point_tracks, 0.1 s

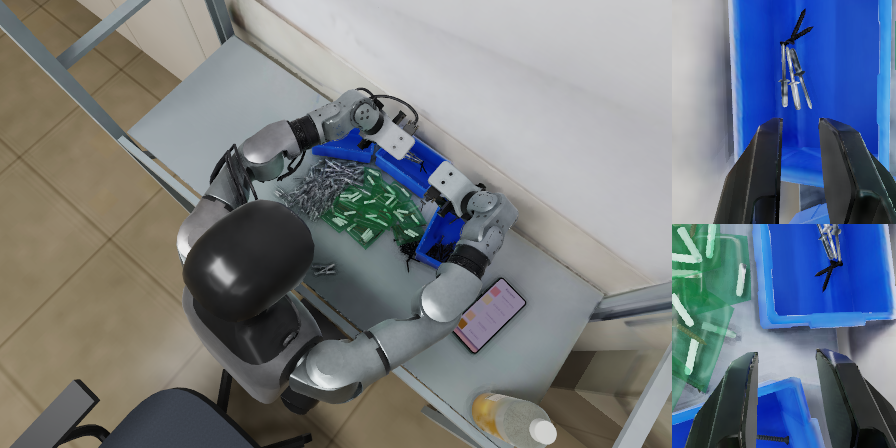R 215 -63 848, -30 -26 92, 68 -74 1, 24. L 130 -168 891, 56 25 79, -62 76 19, 16. Camera 881, 0 -30 -95
0: (477.5, 206.2, 0.738)
1: (434.3, 201.1, 0.848)
2: (449.0, 185.0, 0.848)
10: (369.1, 120.0, 0.796)
11: (391.5, 152.0, 0.894)
12: (402.3, 138.7, 0.888)

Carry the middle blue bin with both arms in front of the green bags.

0: (465.9, 200.8, 0.750)
1: (424.4, 196.9, 0.860)
2: (439.4, 180.6, 0.860)
10: (362.1, 121.8, 0.801)
11: (386.9, 159.3, 0.890)
12: (397.5, 145.4, 0.887)
